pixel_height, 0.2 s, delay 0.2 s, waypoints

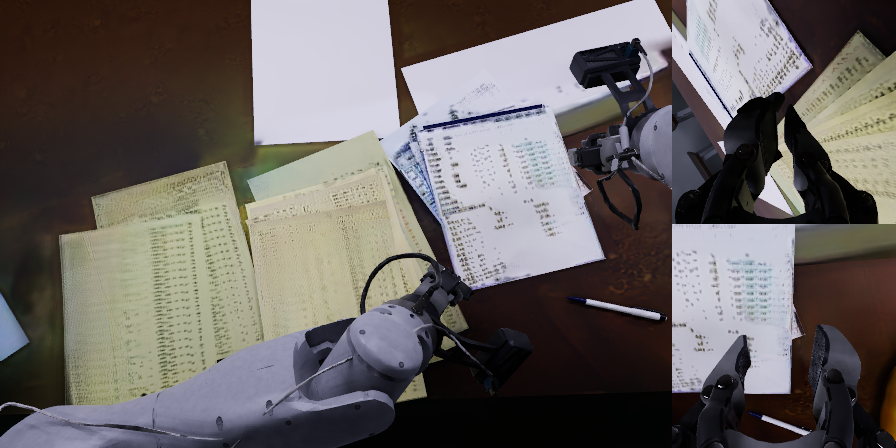R 333 740 305, -8 93 35, 97 0 24, 50. L 143 775 138, 47 74 48, -43 67 -61, 0. Camera 834, 0 96 27, 100 0 0

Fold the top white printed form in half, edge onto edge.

R592153092500500500499 L455288055501503502500
